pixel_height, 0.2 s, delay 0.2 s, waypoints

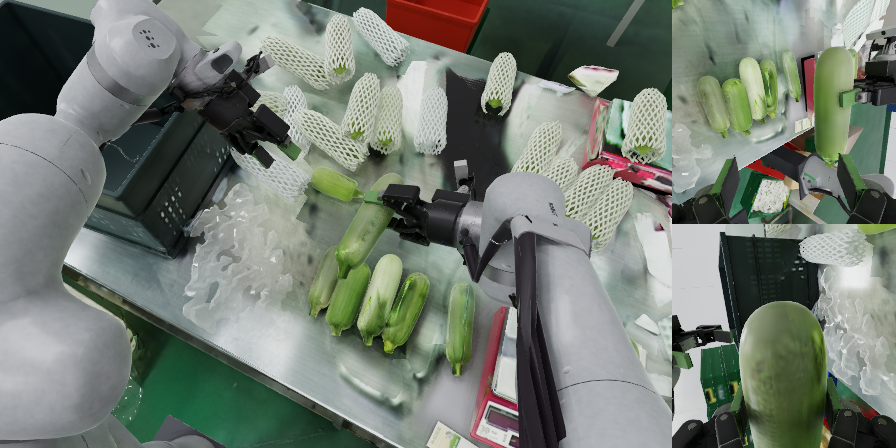R 73 682 401, -82 39 43, 34 92 -18, 66. L -92 620 466, 67 70 -27, 61 -72 -35, 88. Camera 1032, 0 88 48, 100 0 0

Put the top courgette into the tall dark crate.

R377205355500502501460 L331198387473508465499
